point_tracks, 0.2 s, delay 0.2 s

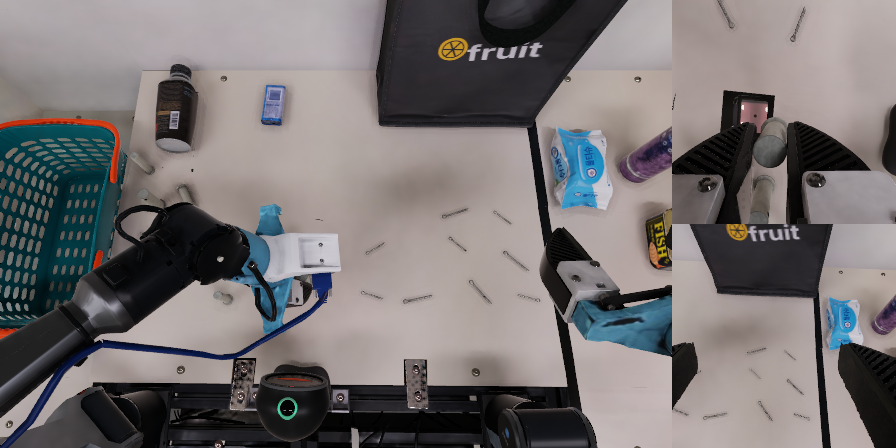R 263 17 368, 0 -55 83, 100 -4 -2, 96. L -51 79 598, 34 25 91, 7 95 -29, 19. Camera 691, -1 -29 -96
0: (728.8, 348.7, 0.268)
1: (558.0, 245.0, 0.369)
2: (685.5, 240.1, 0.366)
10: (261.0, 264.1, 0.489)
11: (302.6, 290.1, 0.592)
12: (301.5, 264.1, 0.604)

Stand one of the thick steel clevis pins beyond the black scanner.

10: (281.1, 272.7, 0.508)
11: (318.3, 291.9, 0.613)
12: (318.4, 278.9, 0.619)
